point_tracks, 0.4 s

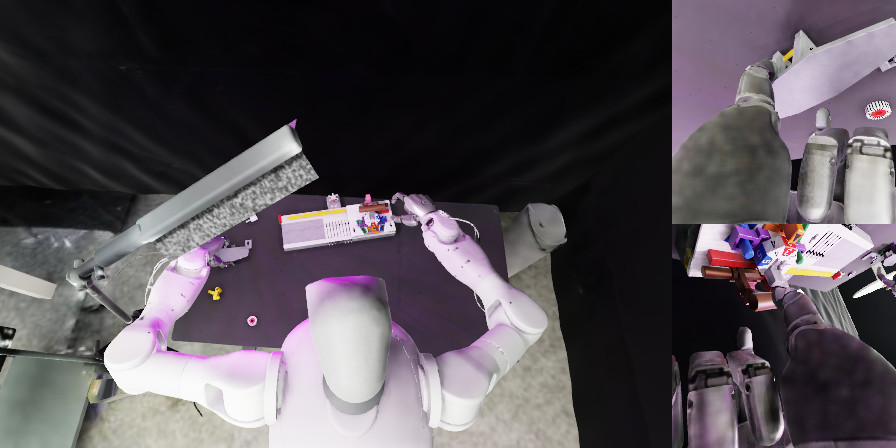R 206 -50 1279, -48 11 87, -11 98 -18, 43, tips -48 -70 199, -46 -123 200, -26 -79 97, -5 -80 91, 14 -85 82. L -406 111 1315, 1 39 92, -10 -92 39, 66, tips -50 66 196, -51 144 196, -22 83 95, -3 85 90, 15 90 78. Camera 1301, -1 -40 -91
0: (417.7, 204.6, 1.175)
1: (395.3, 201.3, 1.285)
2: (393.9, 218.6, 1.273)
3: (-0.048, -0.070, 0.199)
4: (-0.046, -0.123, 0.200)
5: (-0.026, -0.079, 0.097)
6: (-0.005, -0.080, 0.091)
7: (0.014, -0.085, 0.082)
10: (213.3, 243.4, 1.205)
11: (224.2, 243.7, 1.332)
12: (223.6, 266.2, 1.298)
13: (-0.050, 0.066, 0.196)
14: (-0.051, 0.144, 0.196)
15: (-0.022, 0.083, 0.095)
16: (-0.003, 0.085, 0.090)
17: (0.015, 0.090, 0.078)

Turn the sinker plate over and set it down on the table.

0: (417.7, 204.7, 1.175)
1: (395.3, 201.1, 1.285)
2: (393.9, 218.9, 1.273)
4: (-0.046, -0.122, 0.200)
10: (213.8, 243.8, 1.208)
11: (224.5, 249.4, 1.327)
12: (224.2, 260.9, 1.310)
13: (-0.047, 0.074, 0.195)
14: (-0.047, 0.135, 0.196)
